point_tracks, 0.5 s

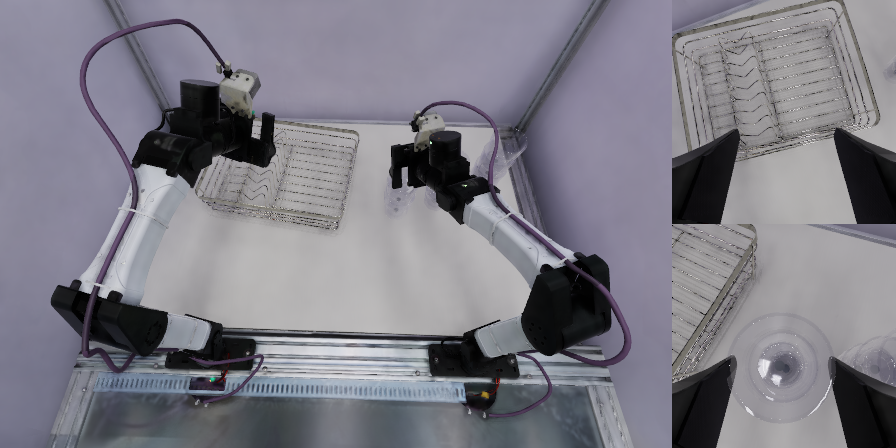R 174 -139 870, -26 -49 83, 96 -23 17, 83. L -171 -170 750, 33 -39 86, 92 35 -19, 82. Camera 889, 1 -50 -87
0: (431.7, 186.8, 0.770)
1: (388.0, 171.1, 0.861)
2: (427.2, 162.6, 0.878)
10: (219.4, 155.9, 0.647)
11: (275.9, 150.2, 0.740)
12: (233.4, 135.4, 0.760)

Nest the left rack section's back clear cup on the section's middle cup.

0: (428.4, 189.0, 0.787)
1: (384.9, 175.9, 0.881)
2: (425.9, 166.9, 0.899)
10: (219.4, 156.0, 0.647)
11: (275.9, 150.3, 0.740)
12: (233.3, 135.5, 0.760)
